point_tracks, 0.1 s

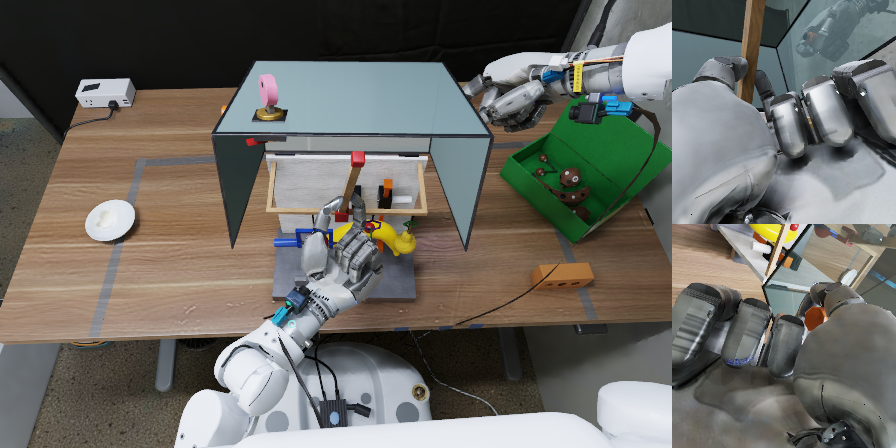R 172 -136 616, -57 70 44, 0 53 -85, 0, tips -53 -160 223, -54 -164 223, -28 -145 132, -7 -147 129, 13 -153 122. L 13 -39 630, 12 -91 -39, 91 -6 42, 7, tips -62 159 213, -65 179 217, -33 152 123, -12 153 120, 8 160 113. Camera 868, 0 -51 -86
0: (517.8, 58.6, 0.563)
1: (453.4, 128.0, 0.624)
2: (456.7, 132.8, 0.607)
3: (-0.053, -0.160, 0.223)
4: (-0.054, -0.164, 0.223)
5: (-0.028, -0.145, 0.132)
6: (-0.007, -0.147, 0.129)
7: (0.013, -0.153, 0.122)
10: (335.1, 268.6, 0.677)
11: (353.1, 197.6, 0.636)
12: (336.7, 198.1, 0.624)
13: (-0.062, 0.159, 0.213)
14: (-0.065, 0.179, 0.217)
15: (-0.033, 0.152, 0.123)
16: (-0.012, 0.153, 0.120)
17: (0.008, 0.160, 0.113)

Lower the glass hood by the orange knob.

0: (520.9, 55.2, 0.561)
1: (455.5, 124.3, 0.624)
2: (458.6, 129.2, 0.607)
10: (334.1, 264.6, 0.677)
11: (349.3, 193.5, 0.633)
12: (337.2, 194.0, 0.625)
